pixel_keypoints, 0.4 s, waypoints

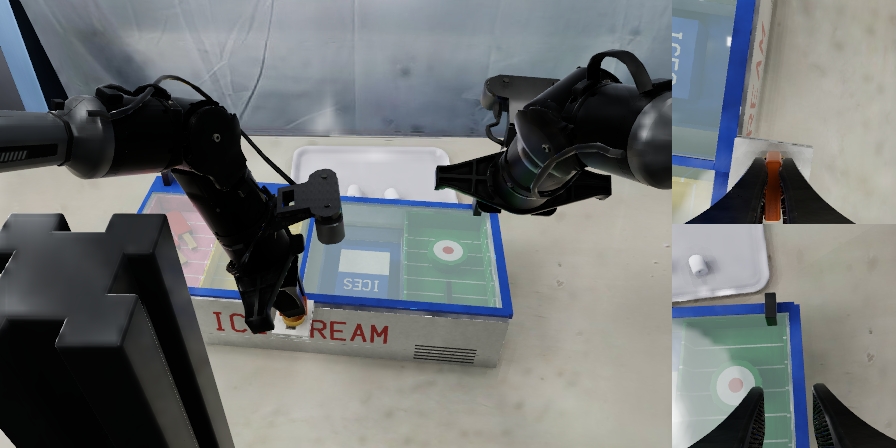R 183 -25 647, 6 23 97, 99 7 -8, 25. L -44 80 620, 33 69 65, 2 68 -73, 8. Camera 592, 0 -75 -66

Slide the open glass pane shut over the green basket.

R697412500649463500687467500 L410489509456628503459606494
